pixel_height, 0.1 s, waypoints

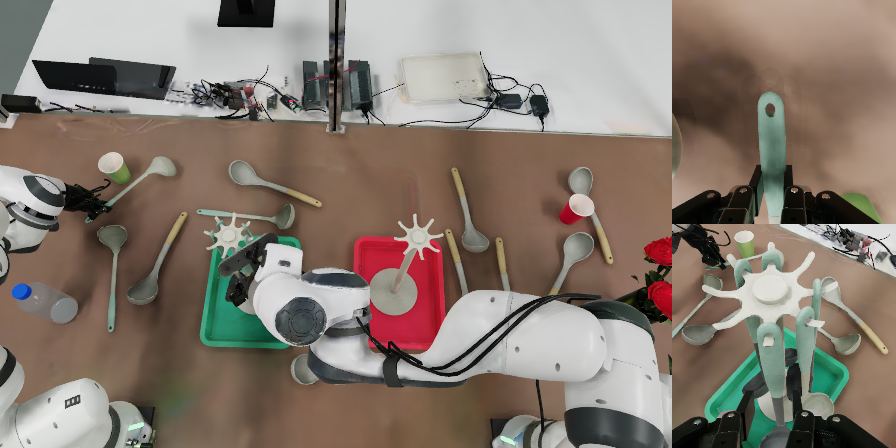R -162 903 298, -35 81 47, 80 0 60, 35. L -697 1230 620, 29 92 27, -66 -1 75, 20. Camera 1267, 1 91 42, 100 -2 0

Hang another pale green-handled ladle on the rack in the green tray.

R254273364500499500501 L102205076495518504481
